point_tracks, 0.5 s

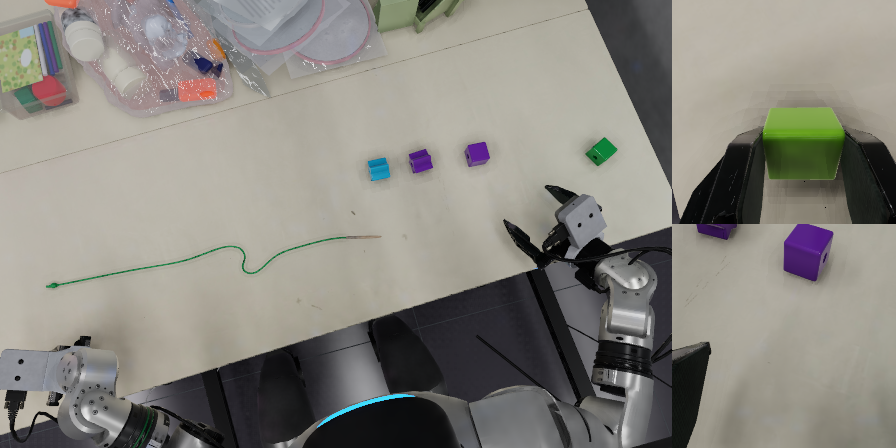R 291 -24 822, -54 -60 59, 78 -62 9, 80. L -411 209 801, -68 14 72, 6 -97 25, 29. Camera 857, 0 -22 -97
0: (596.7, 258.9, 0.751)
1: (505.5, 228.5, 0.817)
2: (555.5, 187.5, 0.827)
10: (81.6, 371.7, 0.714)
11: (56.4, 350.4, 0.807)
12: (50.1, 385.2, 0.795)

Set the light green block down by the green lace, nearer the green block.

10: (105.0, 358.1, 0.697)
11: (85.6, 325.0, 0.793)
12: (77.9, 337.6, 0.789)
